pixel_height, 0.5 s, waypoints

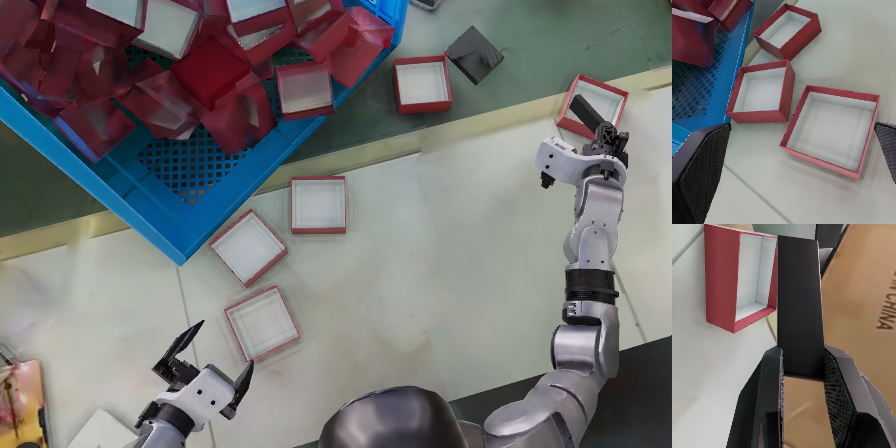R 401 848 379, 33 44 84, 2 -89 46, 18. L -145 825 62, 39 48 78, 72 37 -59, 81. Camera 964, 0 96 27, 100 0 0

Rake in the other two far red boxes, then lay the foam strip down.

R614127117504508494482 L226348138500500500501
